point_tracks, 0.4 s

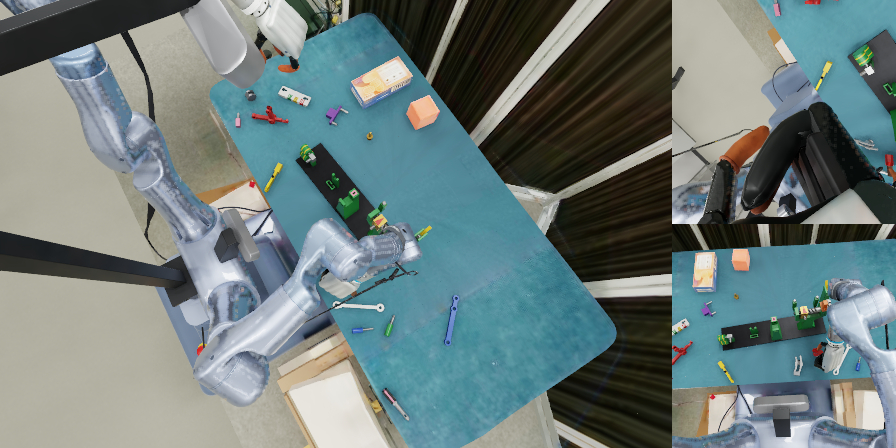R 27 141 982, 42 2 91, -62 73 27, 31, tips -37 93 116, -59 119 140, -43 77 79, -57 76 66, -73 78 56. L -144 -361 755, -45 45 77, 89 25 38, 28, tips 13 94 120, 35 124 141, 30 83 80, 44 81 69, 59 84 56. Camera 1051, 0 -24 -97
0: (327.2, 277.1, 0.873)
1: (350.7, 265.8, 0.975)
2: (339.7, 277.9, 0.989)
3: (-0.037, 0.093, 0.116)
4: (-0.059, 0.119, 0.140)
5: (-0.043, 0.077, 0.079)
6: (-0.057, 0.076, 0.066)
7: (-0.073, 0.078, 0.056)
10: (290.6, 15.1, 0.663)
11: (282.4, 69.0, 0.764)
12: (261.9, 59.9, 0.746)
13: (0.013, 0.094, 0.120)
14: (0.035, 0.124, 0.141)
15: (0.030, 0.083, 0.080)
16: (0.044, 0.081, 0.069)
17: (0.059, 0.084, 0.056)

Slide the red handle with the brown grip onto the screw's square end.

0: (328.1, 277.5, 0.886)
1: (351.9, 265.4, 0.987)
2: (340.4, 279.0, 1.002)
3: (-0.037, 0.093, 0.115)
10: (290.7, 15.1, 0.663)
11: (283.4, 69.5, 0.765)
12: (260.9, 59.5, 0.745)
